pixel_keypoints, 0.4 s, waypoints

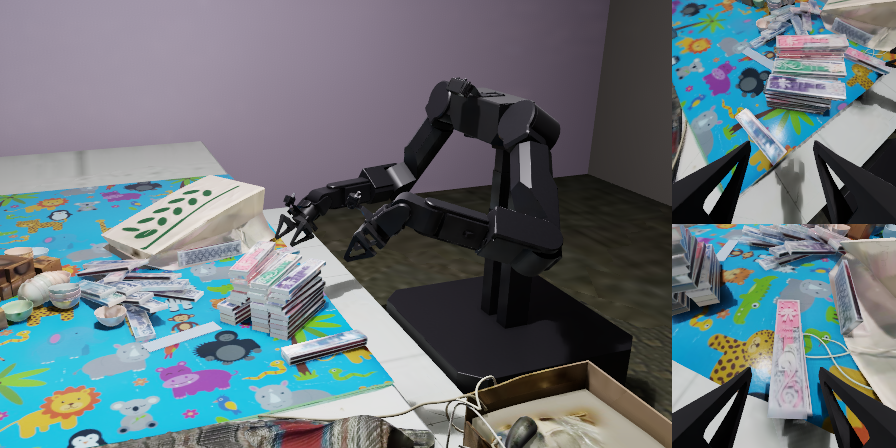R -157 48 2166, -62 73 -28, -64 -27 72, 77. L 40 64 1634, -68 60 43, 28 -32 90, 72. Camera 853, 0 -94 -34

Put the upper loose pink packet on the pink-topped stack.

R475495507461544507442529510 L553495500522531498512550502
